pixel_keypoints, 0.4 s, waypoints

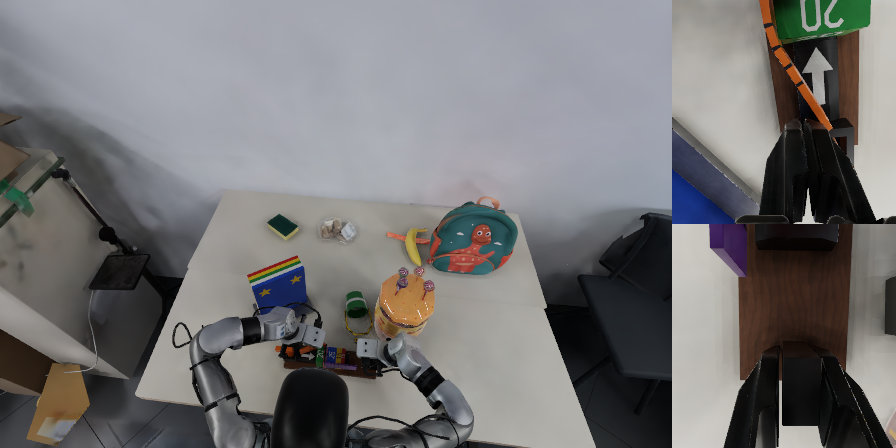R 100 399 981, -44 54 72, 11 -76 64, 14. L -103 345 973, 17 65 74, -24 76 -60, 0. Camera 1030, 3 -64 -77

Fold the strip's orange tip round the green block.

R558694503535717506536706497 L457673483475708473477697474
